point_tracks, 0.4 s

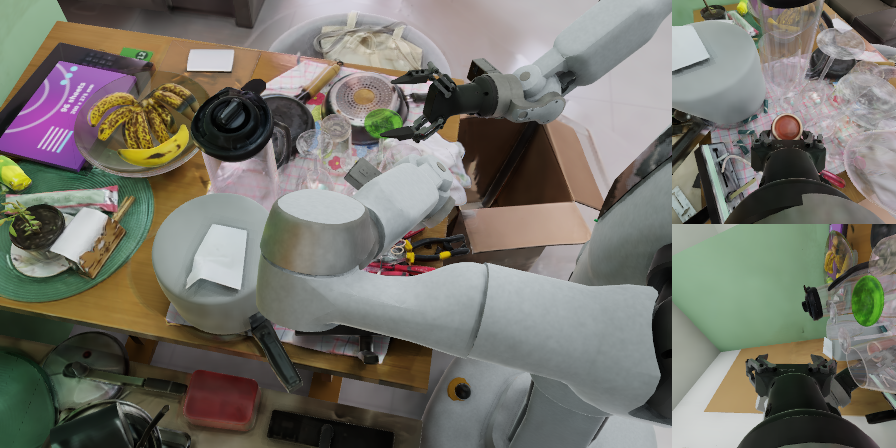R 80 -185 938, -93 18 -33, -11 70 71, 98. L 5 22 1127, -39 24 89, 54 -72 44, 73. Camera 1040, 0 -52 -85
0: (450.2, 100.9, 0.977)
1: (392.7, 76.9, 0.896)
2: (379.8, 138.6, 0.979)
10: (365.6, 219.7, 1.021)
11: (351.4, 218.1, 1.148)
12: (325.2, 253.0, 1.107)

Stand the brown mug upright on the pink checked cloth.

0: (450.2, 100.9, 0.977)
1: (392.6, 77.0, 0.896)
2: (379.8, 138.5, 0.979)
10: (365.7, 217.5, 1.013)
11: (346.9, 222.1, 1.133)
12: (329.9, 244.7, 1.106)
